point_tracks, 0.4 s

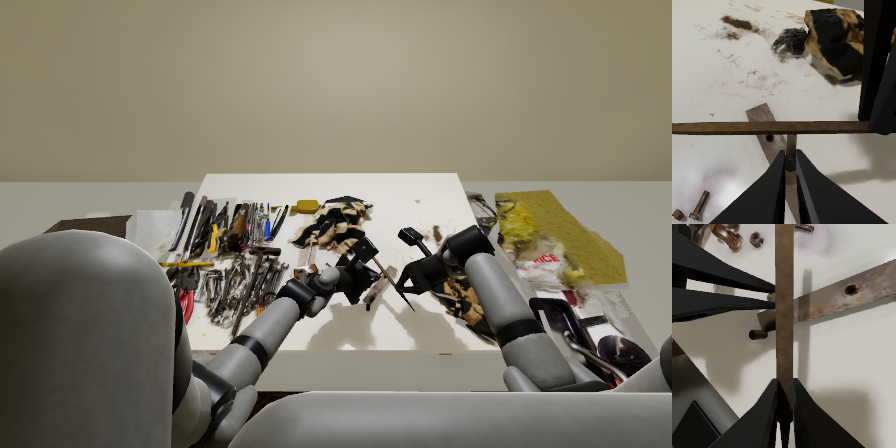R 151 147 773, -57 49 66, 72 -10 69, 9. L 95 128 805, 77 5 63, 47 63 -62, 7. Base. Camera 738, 0 -70 -71
0: (440.7, 266.1, 0.694)
1: (397.1, 288.7, 0.763)
2: (404.4, 285.8, 0.783)
10: (336.9, 279.6, 0.729)
11: (378.0, 281.0, 0.797)
12: (372.1, 273.0, 0.814)
base: (0.000, 0.000, 0.000)

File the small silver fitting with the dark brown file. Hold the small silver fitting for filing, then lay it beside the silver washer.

0: (447.3, 270.3, 0.684)
1: (404.7, 293.5, 0.756)
2: (409.7, 291.2, 0.770)
10: (336.9, 279.5, 0.729)
11: (377.3, 279.9, 0.799)
12: (372.8, 273.9, 0.812)
